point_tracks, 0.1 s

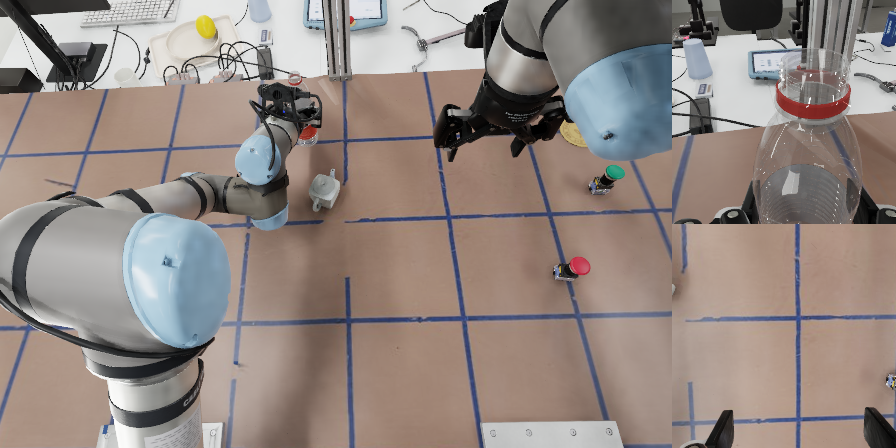R 212 -102 533, 10 35 93, 100 -5 -9, 88. L -86 -286 879, 17 -59 79, 99 12 -11, 60. Camera 810, -5 -41 -91
0: (509.4, 99.8, 0.421)
1: (443.5, 156.6, 0.537)
2: (519.2, 151.9, 0.528)
10: (286.8, 124.2, 0.785)
11: (316.6, 106.8, 0.875)
12: (284.1, 104.0, 0.884)

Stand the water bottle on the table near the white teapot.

10: (286.9, 123.7, 0.783)
11: (322.4, 106.8, 0.871)
12: (278.9, 103.0, 0.884)
